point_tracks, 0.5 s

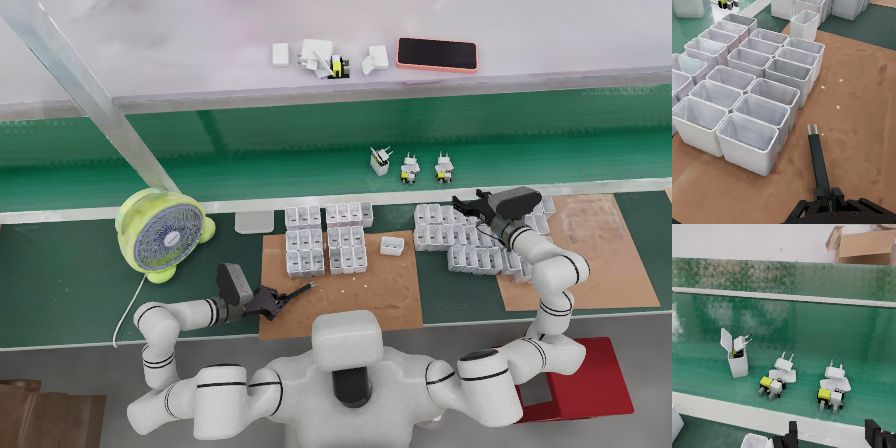R 334 -68 1001, -25 -47 85, 95 -27 14, 62. L -135 192 1008, 63 2 78, 49 77 -41, 11. Camera 1038, -1 -42 -91
0: (496.5, 218.8, 0.899)
1: (453.3, 201.5, 0.995)
2: (482.7, 193.1, 1.006)
10: (245.1, 306.1, 0.915)
11: (285.6, 304.4, 1.002)
12: (280.4, 294.1, 1.015)

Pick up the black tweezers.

10: (252.9, 288.0, 0.838)
11: (287.3, 287.3, 0.941)
12: (281.9, 281.9, 0.949)
